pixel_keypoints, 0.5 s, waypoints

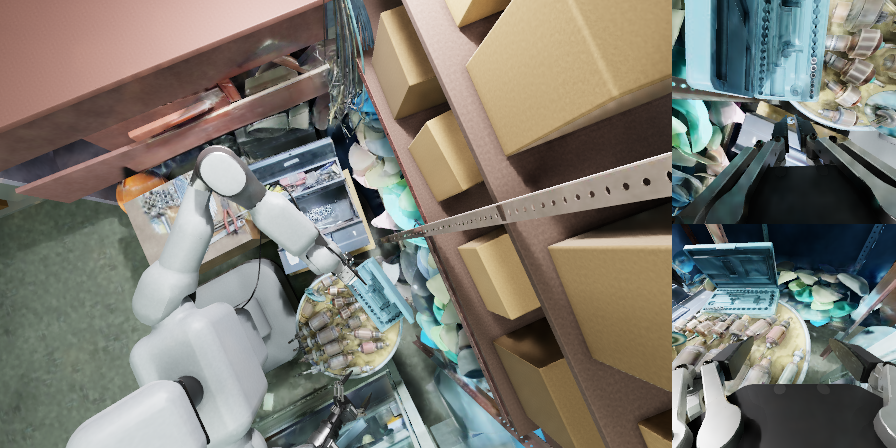R 91 553 1056, 61 -50 62, 65 76 -3, 100. L 46 158 1122, 26 20 94, -71 71 4, 10. Camera 1230, 0 -8 -100

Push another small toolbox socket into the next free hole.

L520607522522610520526606521
